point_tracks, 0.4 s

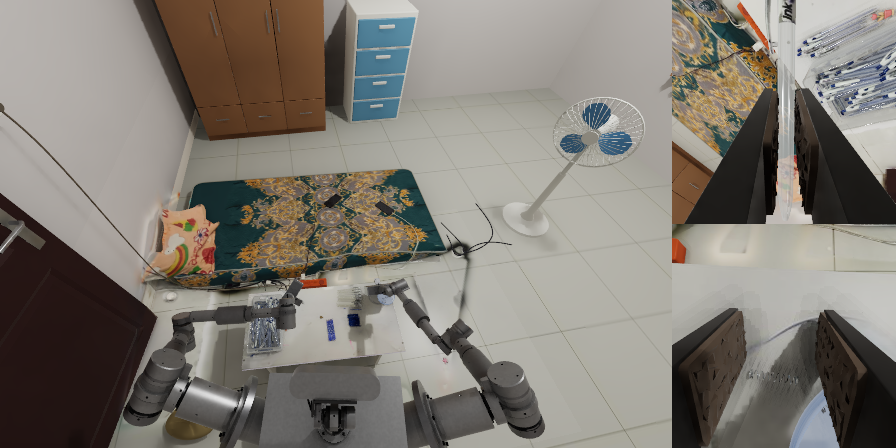R 218 357 1605, -8 17 98, 99 -11 9, 32. L -201 315 1264, -12 18 98, -52 83 -22, 7. Camera 1498, 1 -62 -79
0: (380.0, 289.2, 1.488)
1: (370.5, 288.7, 1.603)
2: (379.7, 287.4, 1.608)
10: (289.1, 297.5, 1.147)
11: (288.6, 298.4, 1.261)
12: (292.0, 293.0, 1.267)

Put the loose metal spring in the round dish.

0: (379.5, 289.6, 1.484)
1: (370.4, 289.5, 1.600)
2: (379.6, 288.4, 1.604)
10: (290.7, 298.2, 1.148)
11: (290.2, 299.1, 1.262)
12: (293.2, 294.3, 1.268)
